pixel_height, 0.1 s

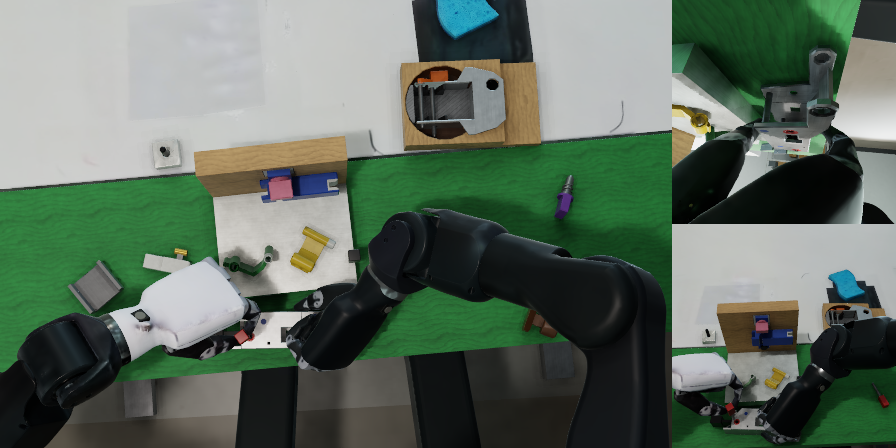R -42 1190 25, -69 70 15, -9 11 -99, 44, tips 6 90 174, 8 152 188, -6 94 121, -25 98 124, -43 98 120. L -107 1107 14, 33 88 -35, 79 -5 61, 11, tips 4 120 162, 5 158 166, 14 113 108, 34 116 106, 51 119 104. Camera 1218, 0 99 13, 100 0 0

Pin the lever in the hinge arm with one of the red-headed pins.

R302325027500501500456t500499500i500500500l500500500 L243336108499500500489i500500500
